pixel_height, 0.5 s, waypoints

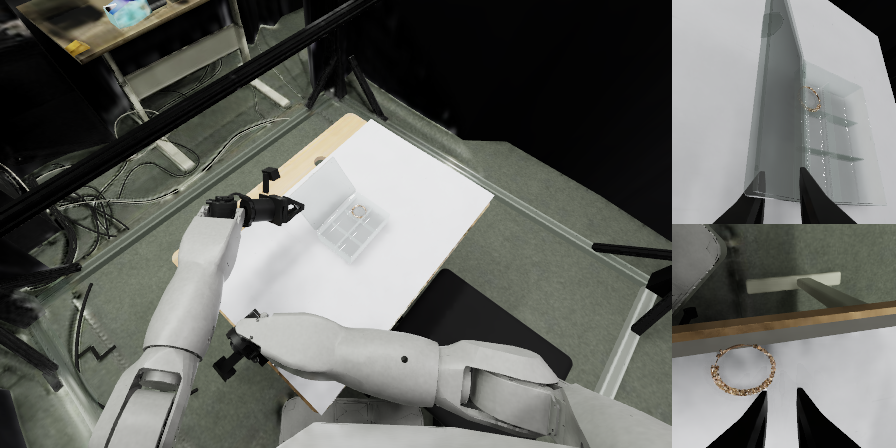R -175 822 145, -12 98 13, -69 -18 70, 18. L -101 761 474, 74 53 41, 67 -52 -54, 21. Base. Camera 865, 0 87 48, 100 0 0

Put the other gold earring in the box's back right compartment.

R265340022500517500502 L298207104500500500501 B500500500
